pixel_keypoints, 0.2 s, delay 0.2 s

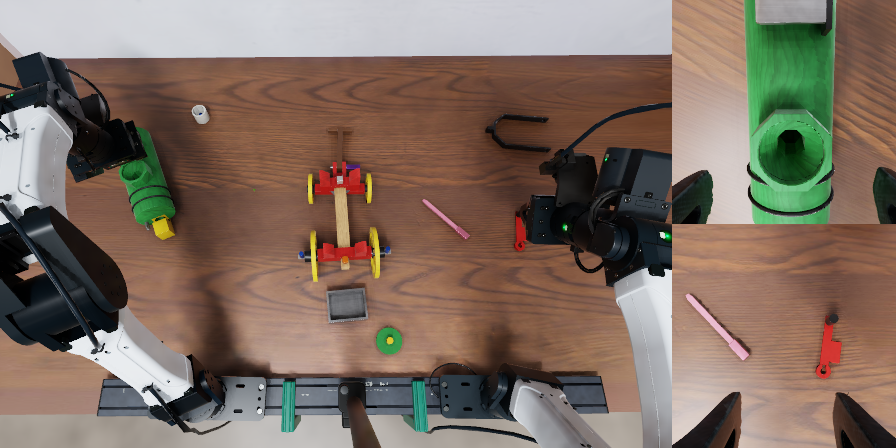R 325 -20 629, 1 -19 98, 100 1 -1, 40. L -401 -120 729, -11 8 99, 91 -38 13, 76. Camera 794, 0 -34 -94

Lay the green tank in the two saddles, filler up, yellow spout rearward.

R747504500684482500718482500 L266390553322403544271431544
